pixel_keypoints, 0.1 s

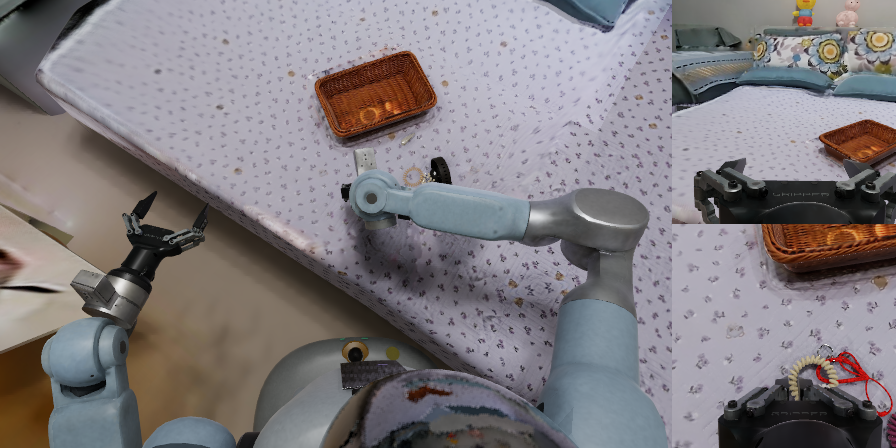R 50 -91 986, -8 -13 99, 98 -17 5, 11. L -286 -51 718, 25 -80 55, 97 23 -11, 104. Camera 926, 0 -33 -94

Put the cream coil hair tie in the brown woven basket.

R527440463517438468524437467
